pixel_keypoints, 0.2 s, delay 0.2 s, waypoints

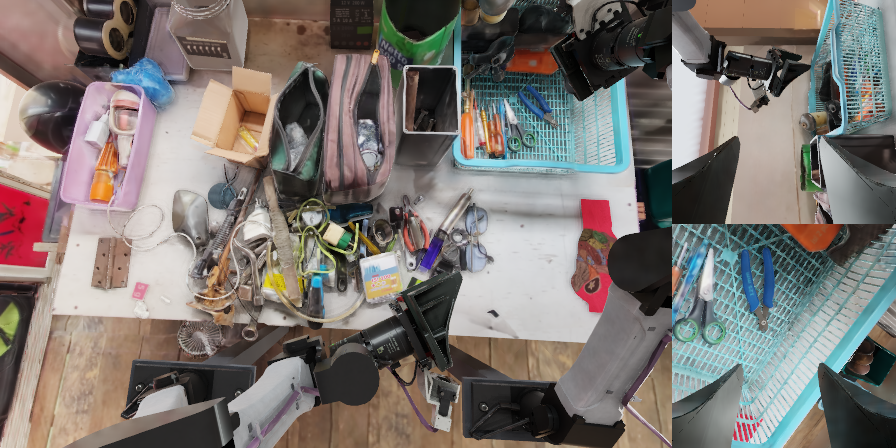R 432 -259 581, 10 -34 94, 78 -56 -28, 56. L 163 86 481, 91 -42 4, 3 17 99, 60. Camera 706, -2 -18 -98

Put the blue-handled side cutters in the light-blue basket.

done
